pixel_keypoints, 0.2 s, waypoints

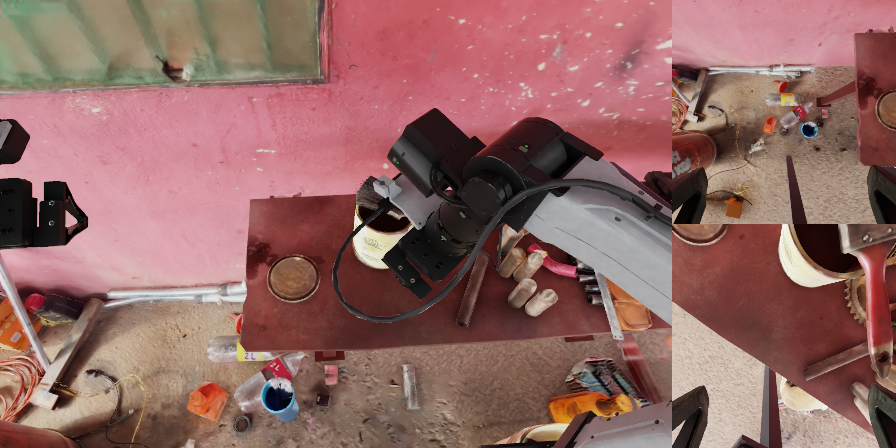R 126 43 551, -7 36 93, 74 -61 29, 98. L -353 -1 467, -2 10 100, 100 -6 3, 98. Camera 693, 0 -55 -83

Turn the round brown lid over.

R585501510534593504585504511
